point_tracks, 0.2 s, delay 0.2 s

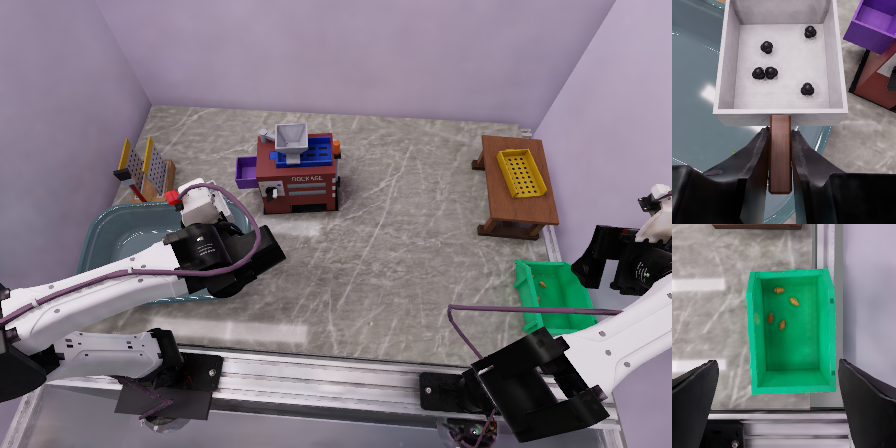R 460 73 657, 4 -25 97, 100 7 -3, 85. L -235 15 736, -42 -51 75, 87 -45 19, 14. Camera 849, 1 -50 -87
0: (658.2, 297.6, 0.541)
1: (573.4, 264.5, 0.658)
2: (635.6, 269.0, 0.655)
10: (227.1, 269.1, 0.646)
11: (222.1, 227.8, 0.739)
12: (205.6, 235.8, 0.733)

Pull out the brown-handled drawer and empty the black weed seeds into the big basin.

0: (658.3, 297.6, 0.541)
1: (573.1, 264.5, 0.658)
2: (635.8, 269.0, 0.655)
10: (195.2, 269.0, 0.650)
11: (175.1, 233.2, 0.730)
12: (165.7, 239.4, 0.724)
